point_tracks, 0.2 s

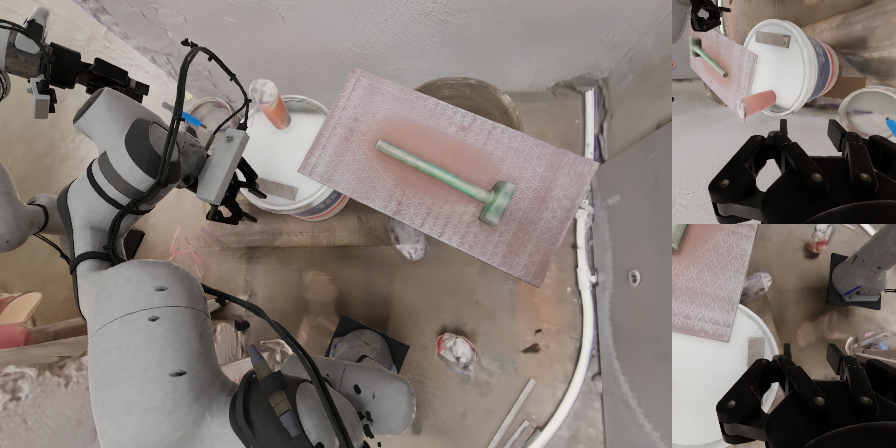R -170 -36 769, 52 38 76, -32 92 -25, 52. L -426 -284 791, 77 16 62, -63 4 77, 56. Camera 1150, -19 -15 -97
0: (212.0, 180.2, 0.678)
1: (262.4, 192.1, 0.778)
2: (249.8, 222.5, 0.761)
10: (74.3, 70.8, 0.717)
11: (137.5, 99.5, 0.820)
12: (145.0, 88.5, 0.762)

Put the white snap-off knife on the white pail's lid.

0: (210.1, 193.3, 0.649)
1: (263.5, 203.3, 0.748)
2: (250.3, 235.7, 0.731)
10: (74.4, 70.9, 0.717)
11: (137.5, 99.6, 0.820)
12: (145.0, 88.5, 0.762)
